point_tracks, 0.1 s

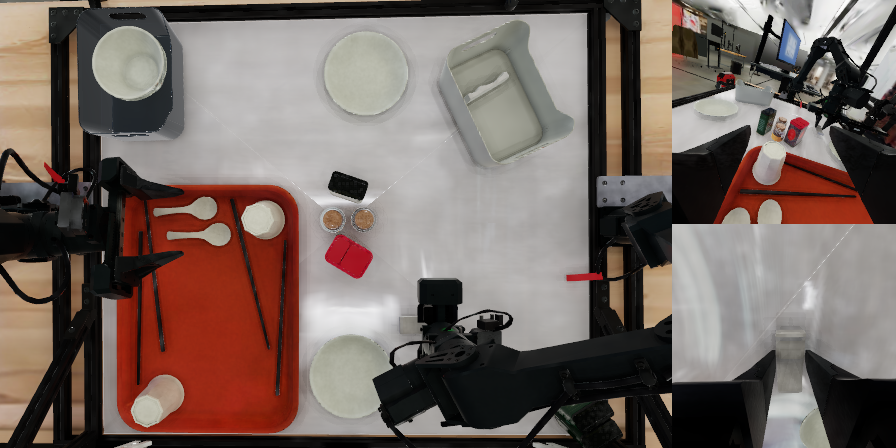R 152 168 665, 2 -1 100, 1 100 1, 28. L -212 -2 533, 99 -10 5, 11 95 -30, 79. Camera 697, -3 0 -100
0: (447.0, 350.0, 0.545)
1: (428.5, 312.1, 0.665)
2: (428.8, 341.3, 0.665)
10: (80.2, 231.7, 0.527)
11: (173.7, 259.7, 0.518)
12: (174.6, 188.0, 0.548)

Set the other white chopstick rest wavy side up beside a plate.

0: (444.1, 347.7, 0.558)
1: (426.7, 319.3, 0.678)
2: (426.6, 331.3, 0.678)
10: (80.1, 231.7, 0.527)
11: (173.5, 259.9, 0.518)
12: (174.5, 187.7, 0.548)
